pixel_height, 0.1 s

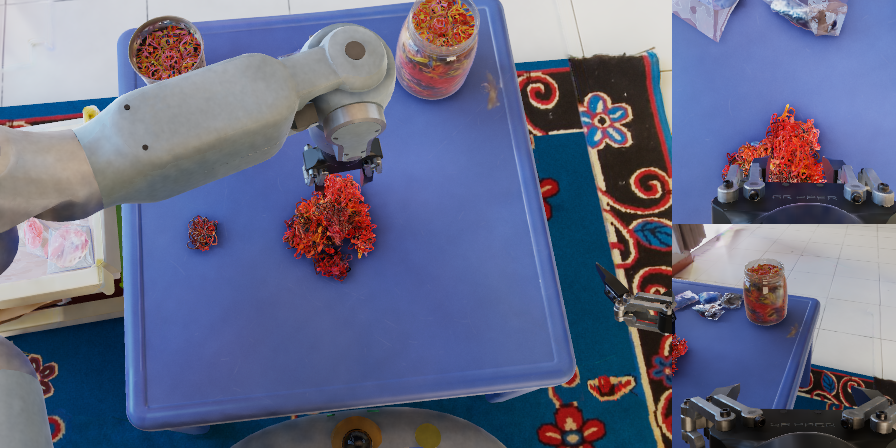R 338 804 222, -30 58 76, 93 1 36, 104. L 8 919 339, 0 100 0, 98 0 19, 51. Camera 994, 0 96 30, 100 0 0

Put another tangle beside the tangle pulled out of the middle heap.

L340189055499498500501
